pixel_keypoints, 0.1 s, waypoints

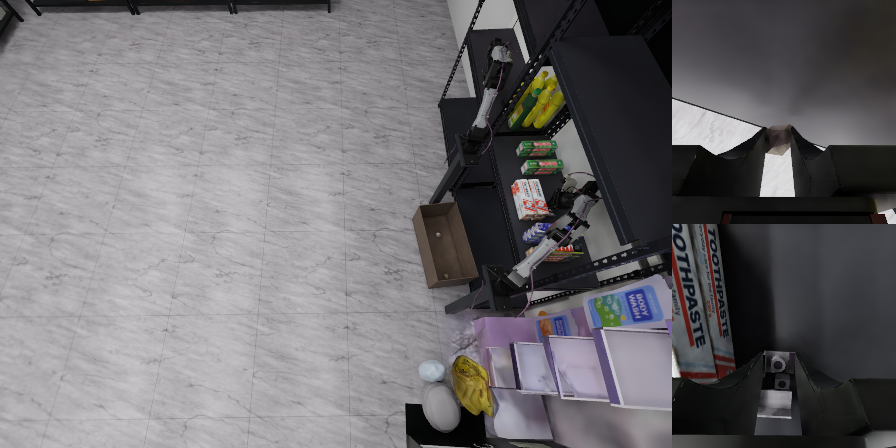R 1116 -100 1640, -7 -16 98, 99 7 9, 30. L 934 -875 1940, 44 28 85, 36 81 -45, 23. Camera 1487, 0 -40 -92

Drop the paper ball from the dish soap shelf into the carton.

R741470463720463466727463464 L652256474654277479652273474
